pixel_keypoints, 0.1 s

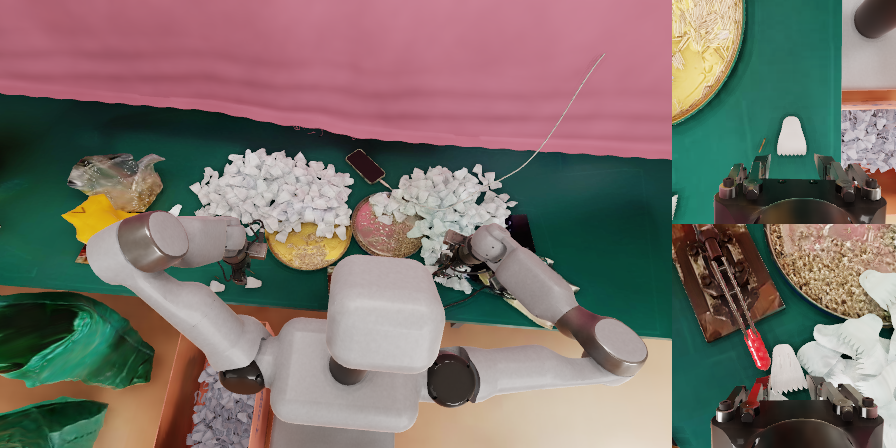R 327 151 1304, -27 35 89, 35 -83 43, 37. L -278 163 1228, -2 46 89, -9 88 -46, 46. Camera 1236, 2 -46 -89

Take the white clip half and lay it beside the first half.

R619549491598574494601556490 L404557500409595498414561502
